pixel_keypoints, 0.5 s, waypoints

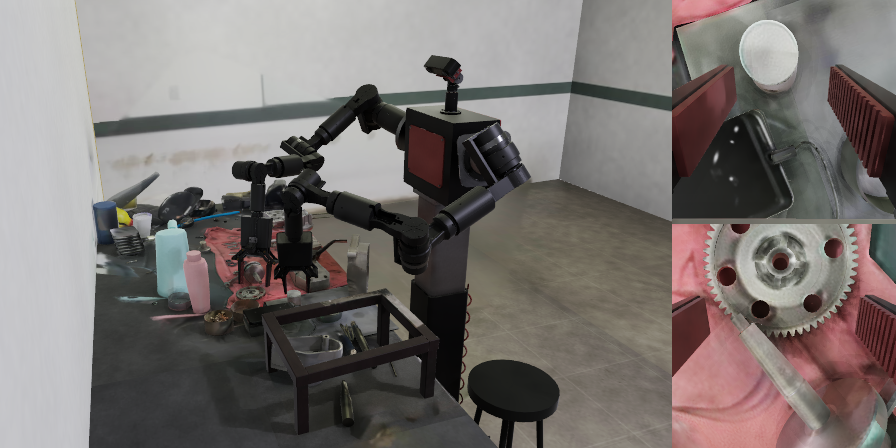R -260 193 1880, -6 99 11, -96 -8 25, 83. L -115 189 1728, -2 71 71, 100 -4 6, 56. Camera 851, 0 -94 -34

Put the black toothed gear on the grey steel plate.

R420544499435602498402597499 L471534426490577431453579429
